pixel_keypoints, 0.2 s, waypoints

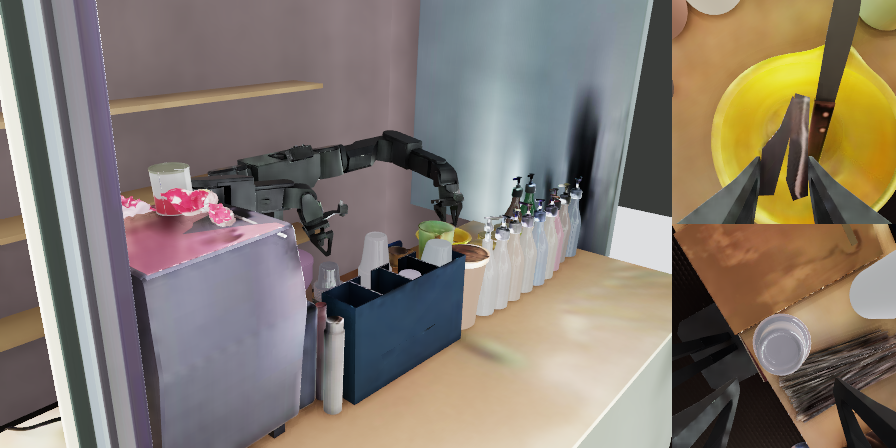R -36 68 1727, 30 86 41, 27 33 -90, 73. L 403 -1 2097, 9 100 2, -97 10 -23, 36. Base. Camera 829, 0 -94 -34

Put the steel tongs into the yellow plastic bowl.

R476491505485534507494554503 L609456503606508503618505501 B500500500
